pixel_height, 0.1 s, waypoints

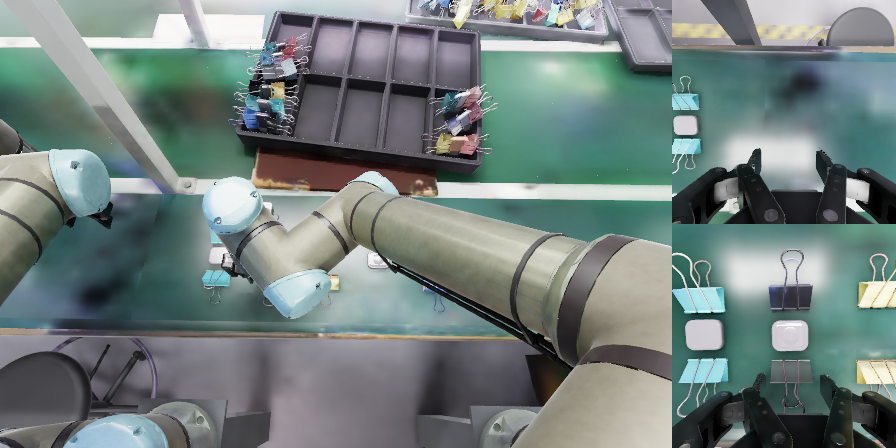R -138 737 227, -1 100 0, 100 1 -3, 65. L -462 634 305, 0 100 0, -100 0 2, 65. Camera 777, 0 90 43, 100 0 0

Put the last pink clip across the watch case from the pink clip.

R268276048500500500501 L089221142500500499501
